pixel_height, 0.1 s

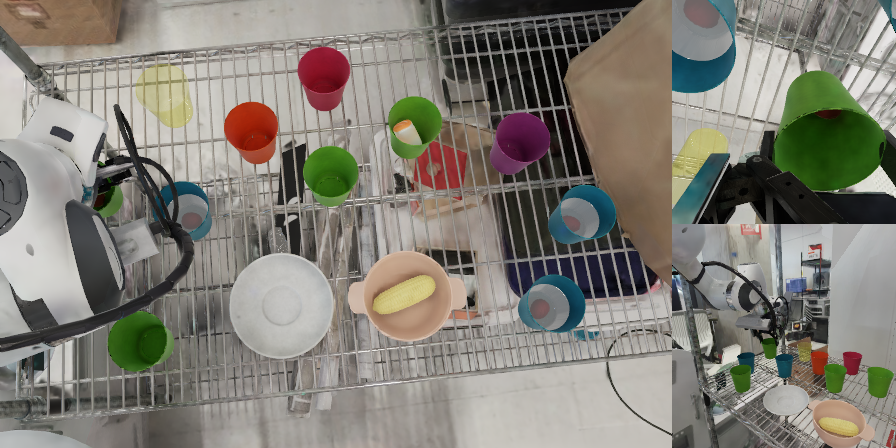R -315 743 244, -16 93 32, -91 -2 -41, 74. Camera 855, 0 97 26, 100 0 0

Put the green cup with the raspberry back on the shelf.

R089185101502499498460
